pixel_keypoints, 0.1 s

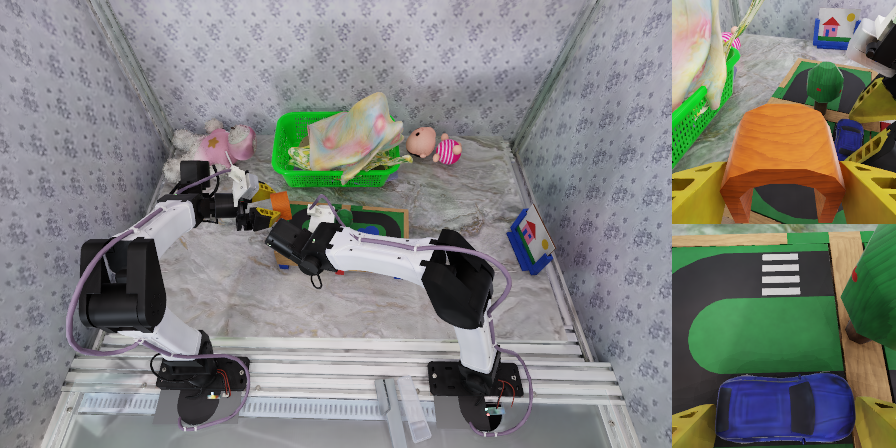R -33 43 889, 7 -16 98, 100 8 -6, 66. L -146 -46 857, 93 -4 36, 25 80 -54, 56. Camera 869, -1 -56 -83

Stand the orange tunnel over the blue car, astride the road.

R481543500477525499497527501 L387473500441480513438463487
